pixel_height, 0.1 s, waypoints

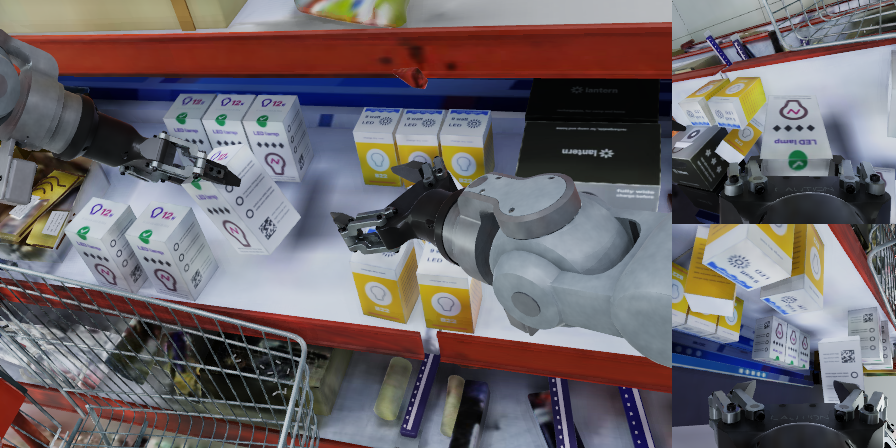R -70 508 585, -54 35 76, -80 7 -60, 86. L -238 513 644, 59 76 26, -75 39 54, 61. Camera 705, -14 68 72, 98 20 0

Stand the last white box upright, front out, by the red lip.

R406190178478511491502 L218205162506483523496
